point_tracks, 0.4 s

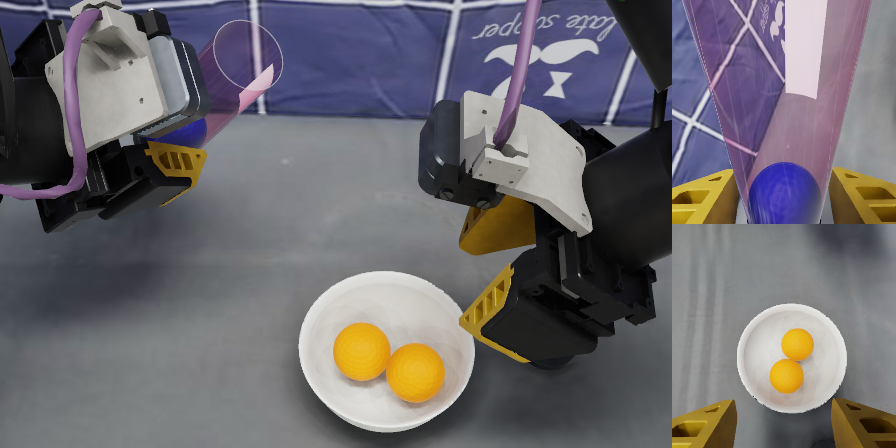R 79 30 512, -65 40 65, 8 -81 58, 44. L -97 -63 569, 71 -13 69, 30 94 -13, 41. Camera 583, 0 -59 -81
0: (673.4, 186.3, 0.434)
1: (480.4, 329.8, 0.493)
2: (479.3, 231.0, 0.530)
10: (-15.0, 133.2, 0.486)
11: (190.1, 166.9, 0.565)
12: (162.0, 73.7, 0.572)

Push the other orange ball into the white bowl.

0: (673.9, 207.4, 0.442)
1: (487.2, 353.3, 0.499)
2: (482.7, 253.9, 0.537)
10: (5.9, 114.7, 0.557)
11: (207.7, 122.9, 0.589)
12: (203.4, 97.2, 0.598)
